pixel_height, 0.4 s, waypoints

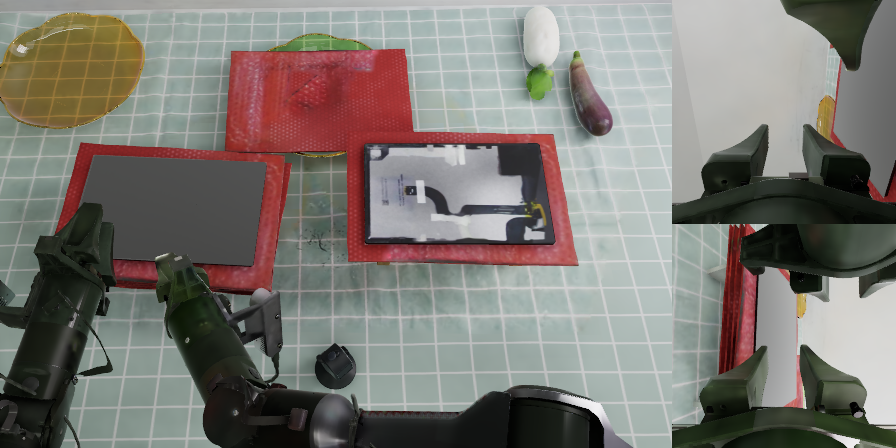R -201 640 258, -51 36 78, 1 -91 42, 29. L -277 587 298, 8 10 99, -1 100 -10, 30. Camera 813, -2 89 45, 100 2 0

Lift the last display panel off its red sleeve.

R249232197524450454509 L147188235485523547516
